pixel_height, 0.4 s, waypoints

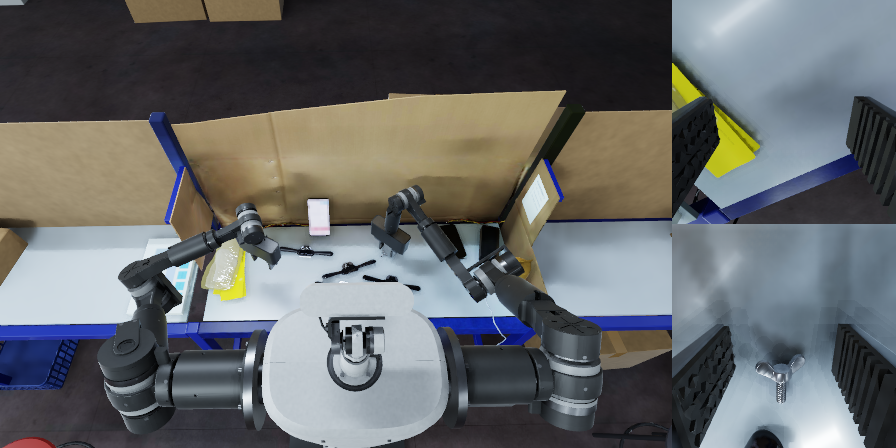R 172 1261 736, 0 100 0, 74 0 -67, 45. L -259 1142 625, 0 100 0, 87 0 -49, 60. Camera 1281, -1 83 56, 100 2 0

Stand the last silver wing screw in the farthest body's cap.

R387251016500500500491 L264261139500500500499
